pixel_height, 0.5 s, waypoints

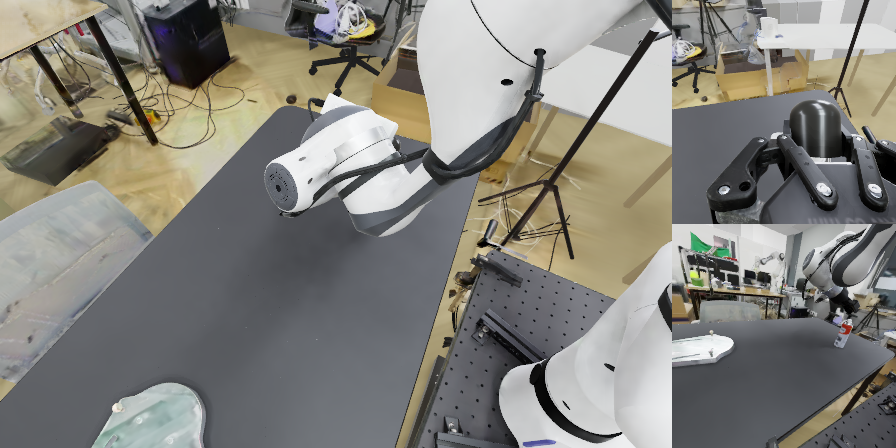R 107 504 583, 53 43 73, 80 3 -60, 51. Camera 722, 0 79 61, 100 0 0

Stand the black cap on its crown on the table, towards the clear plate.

R343190209415493556460
